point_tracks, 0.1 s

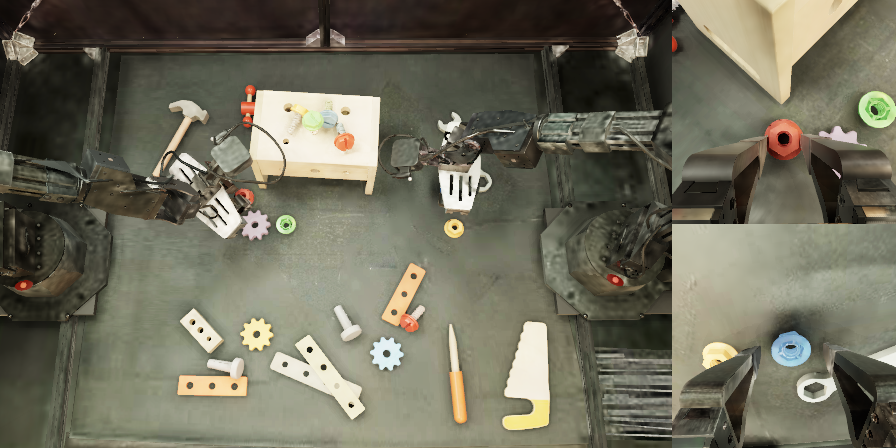R 203 -63 978, 0 30 96, 10 -95 29, 55. L -168 -48 953, 42 -8 91, 64 74 -23, 26. Camera 932, 0 -30 -95
0: (465.2, 161.2, 0.863)
1: (449.2, 208.2, 0.967)
2: (451.0, 169.2, 0.988)
10: (194.1, 199.1, 0.844)
11: (247.1, 205.7, 0.948)
12: (231.2, 186.6, 0.958)

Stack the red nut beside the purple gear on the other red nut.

0: (464.8, 160.8, 0.863)
1: (449.6, 197.7, 0.972)
2: (450.5, 179.2, 0.983)
10: (194.2, 199.2, 0.844)
11: (250.9, 210.5, 0.945)
12: (227.7, 182.4, 0.961)
